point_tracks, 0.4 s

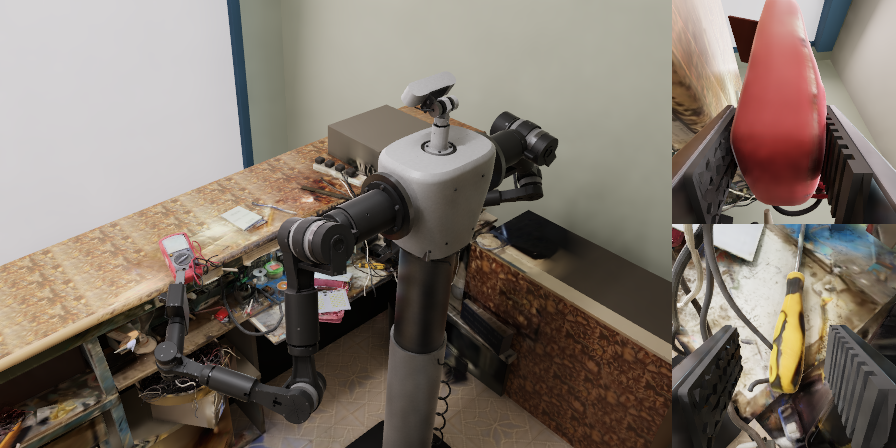R 181 118 2278, -66 60 45, 4 -57 82, 38. L -438 158 1677, -9 -74 67, 8 -67 -73, 34. Camera 1458, 0 -83 -56
0: (405.2, 236.3, 2.224)
1: (383.1, 259.4, 2.254)
2: (382.7, 250.1, 2.302)
10: (177.7, 315.4, 1.597)
11: (180.5, 274.0, 1.657)
12: (182.5, 285.4, 1.697)

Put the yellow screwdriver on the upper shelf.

0: (402.7, 239.2, 2.230)
1: (380.0, 261.1, 2.265)
2: (381.0, 251.9, 2.314)
10: (155.6, 300.9, 1.609)
11: (160.1, 267.6, 1.694)
12: (161.3, 272.6, 1.707)
